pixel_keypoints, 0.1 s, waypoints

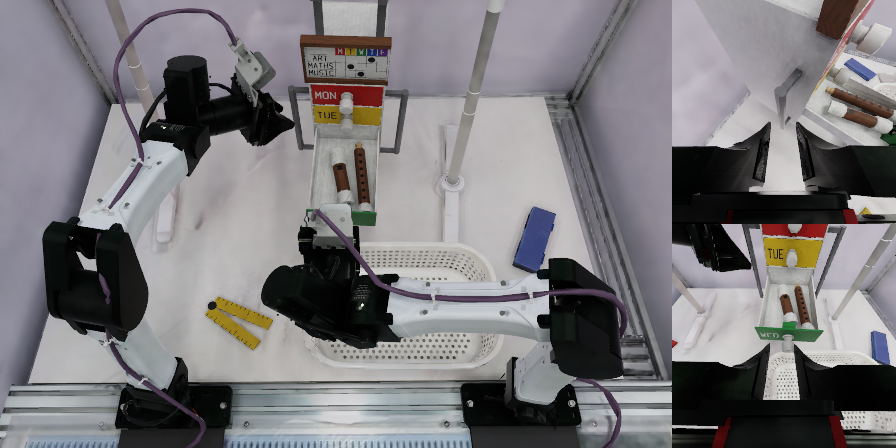R -4 12 814, 4 -78 62, 100 1 -5, 36. L -97 -199 906, 81 -33 49, 54 75 -37, 37. Camera 944, -2 -51 -86

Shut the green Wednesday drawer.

R499606506486508502523510501 L387360500456355499438320501
